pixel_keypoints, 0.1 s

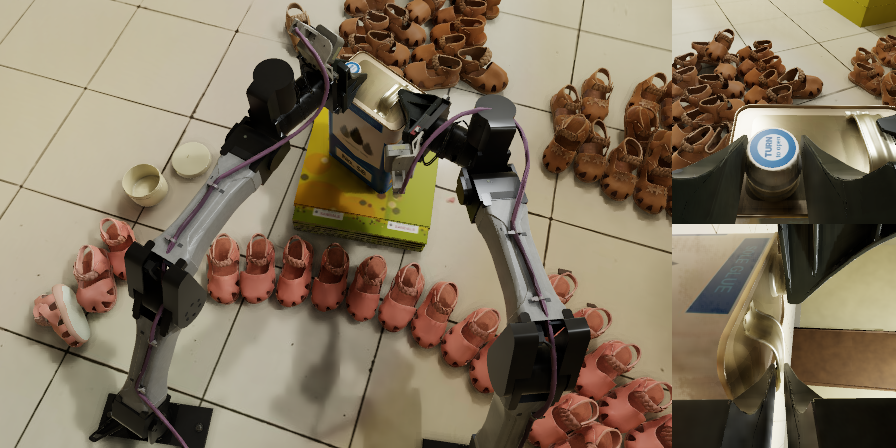R 116 -220 797, -78 -51 36, -6 -51 -86, 6. L 31 -273 807, 69 -67 27, 72 63 -29, 39. Camera 965, 0 -38 -92

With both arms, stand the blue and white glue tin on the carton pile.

R623368533563336531564324539 L471344527522294542514286529
